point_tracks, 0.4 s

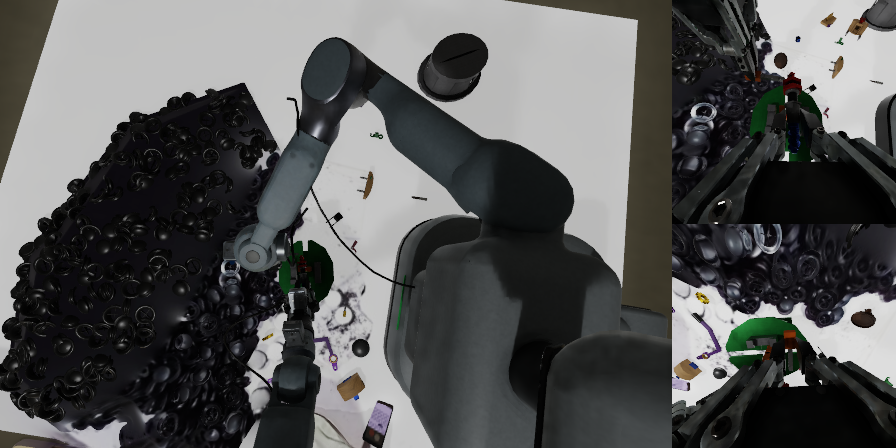R -165 88 944, -2 13 99, -1 -99 13, 15. L -93 155 922, -4 -60 80, 99 -11 -3, 18. Camera 1187, 0 -12 -99
0: (272.4, 252.2, 0.825)
1: (279.6, 260.3, 0.941)
2: (279.7, 248.1, 0.946)
10: (301.4, 312.7, 0.825)
11: (310.0, 277.7, 0.921)
12: (296.8, 279.1, 0.922)

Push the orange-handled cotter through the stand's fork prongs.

0: (265.3, 265.6, 0.837)
1: (273.7, 268.7, 0.955)
2: (273.7, 261.9, 0.957)
10: (302.2, 311.0, 0.843)
11: (307.7, 276.6, 0.938)
12: (300.8, 277.0, 0.938)
